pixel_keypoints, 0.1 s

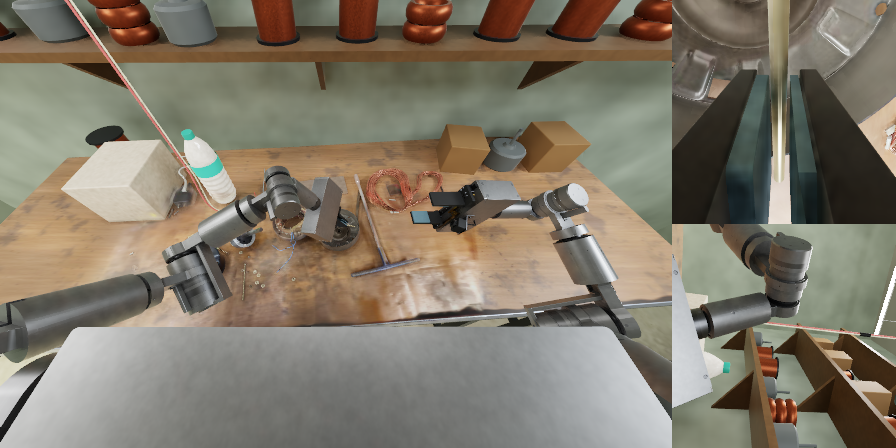R 191 -32 459, -98 1 -19, 17 -43 -88, 68. L 18 -3 665, 48 31 82, 21 -95 24, 4. Base. Head 0 54. Camera 633, -1 -58 -82

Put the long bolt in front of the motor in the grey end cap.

R638478500579492500602461500 L485479504506497502505503505 B500500500 E500500
